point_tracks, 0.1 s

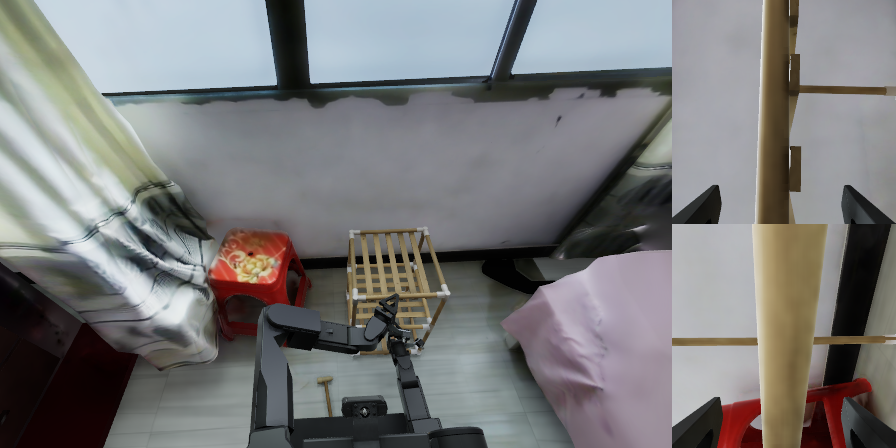R 236 431 1283, -14 -68 72, 5 73 69, 61. L 211 276 1089, 60 -60 53, 4 69 73, 61. Camera 1528, -1 -69 -73
0: (400.3, 354.5, 1.197)
1: (392.8, 321.5, 1.255)
2: (391.3, 331.0, 1.311)
10: (377.4, 327.5, 1.025)
11: (394.0, 306.9, 1.118)
12: (396.3, 295.5, 1.059)

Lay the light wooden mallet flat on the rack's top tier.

0: (401.8, 359.4, 1.182)
1: (394.2, 325.7, 1.240)
2: (392.5, 335.3, 1.297)
10: (371.9, 335.8, 1.011)
11: (389.8, 315.7, 1.106)
12: (392.7, 304.1, 1.046)
